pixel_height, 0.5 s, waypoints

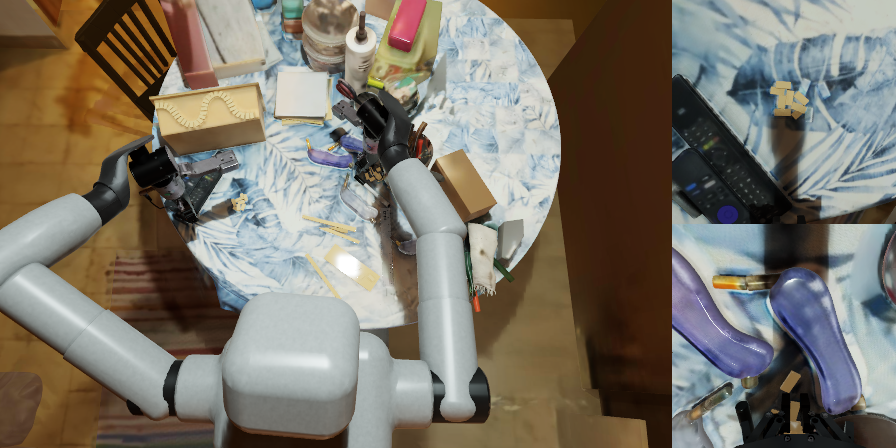R 93 1168 527, -1 100 0, 78 0 62, 9. L -366 1091 376, 0 100 0, 45 0 -90, 16. Camera 1177, 0 96 29, 100 0 0

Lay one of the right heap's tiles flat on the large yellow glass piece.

R369165019500500501494 L191208086500500500499
